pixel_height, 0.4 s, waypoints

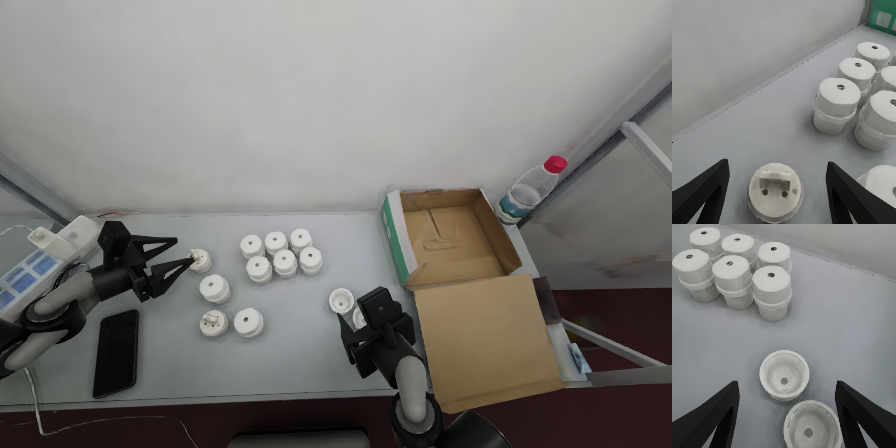R 51 479 125, -42 52 74, 87 -1 50, 60. L -295 486 237, 64 39 66, 72 0 -69, 60. Camera 579, 3 84 54, 100 -3 0

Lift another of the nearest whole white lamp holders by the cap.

R342306125495491495502 L175253119501509497501
